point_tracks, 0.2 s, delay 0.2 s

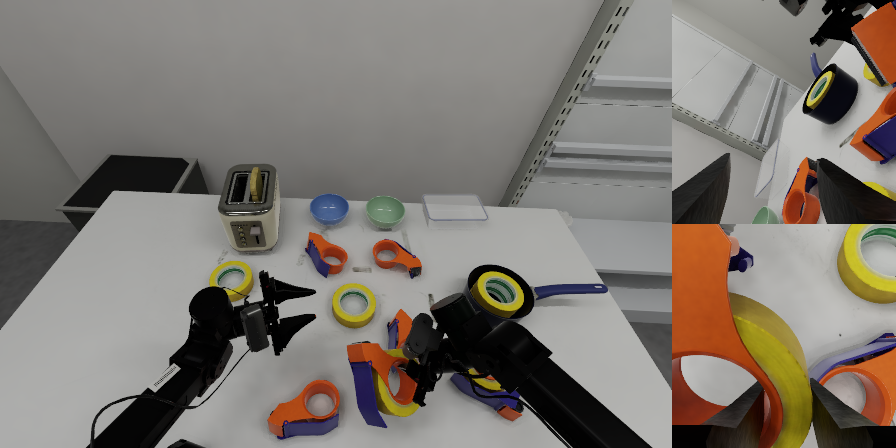R 142 279 657, -49 40 77, 47 -63 62, 27. L -52 159 638, 97 -18 19, 12 96 27, 50. Camera 802, 2 -70 -72
0: (450.6, 355.8, 0.564)
1: (401.5, 371.3, 0.643)
2: (409.3, 350.8, 0.672)
10: (247.9, 318.6, 0.615)
11: (312.2, 320.1, 0.648)
12: (307.1, 288.6, 0.629)

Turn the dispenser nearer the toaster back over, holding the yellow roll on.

0: (449.4, 369.6, 0.555)
1: (412.6, 384.9, 0.643)
2: (417.5, 377.1, 0.655)
10: (247.1, 321.4, 0.617)
11: (310.8, 321.7, 0.653)
12: (305.3, 289.5, 0.641)
